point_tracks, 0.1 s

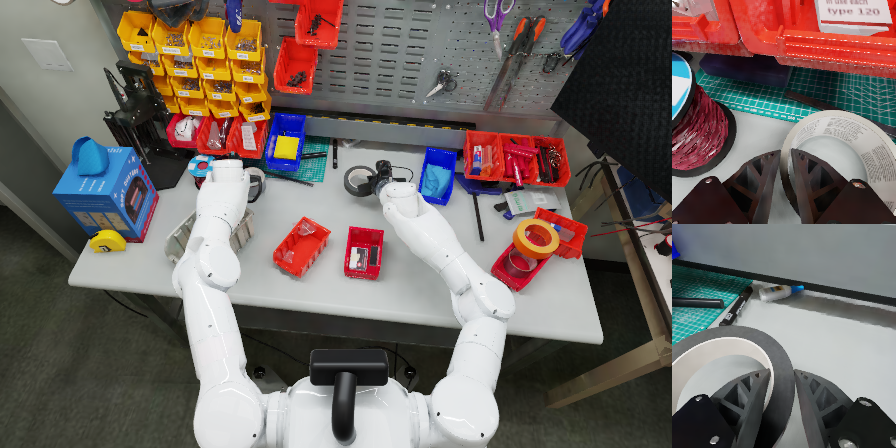R 124 -155 1300, -15 -34 93, 98 -15 10, 18. L -322 -149 1344, -16 -11 98, 99 -7 16, 9. Camera 1089, 1 -55 -84
0: (384.1, 185.3, 1.189)
1: (368.8, 176.9, 1.298)
2: (380.2, 175.3, 1.302)
10: (236.7, 179.3, 1.227)
11: (243.9, 179.0, 1.347)
12: (235.1, 179.5, 1.342)

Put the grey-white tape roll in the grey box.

0: (384.2, 185.3, 1.189)
1: (371.6, 176.5, 1.299)
2: (377.6, 175.7, 1.301)
10: (237.2, 178.4, 1.211)
11: (245.2, 180.7, 1.332)
12: (239.1, 180.7, 1.329)
